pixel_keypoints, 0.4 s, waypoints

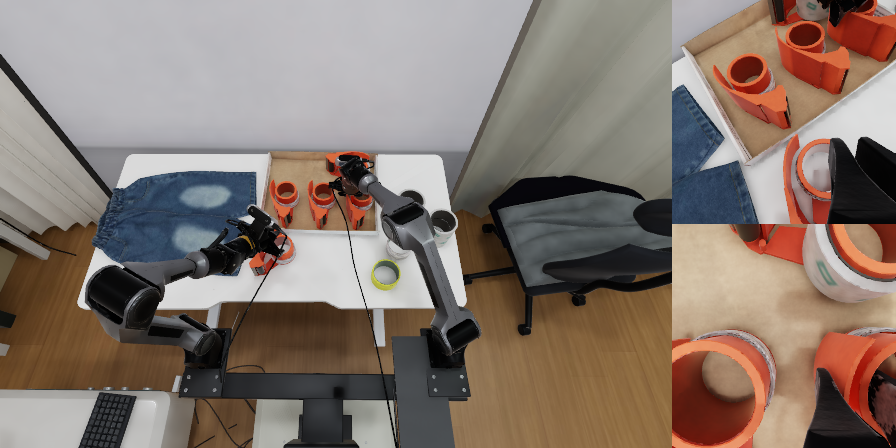R 49 -107 1199, 1 20 98, 100 6 -2, 27. L -174 21 993, 37 -26 89, 81 56 -18, 12. Camera 1061, 1 -48 -88

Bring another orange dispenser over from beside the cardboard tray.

R516426466512444469519445469 L414530500442514501436507499
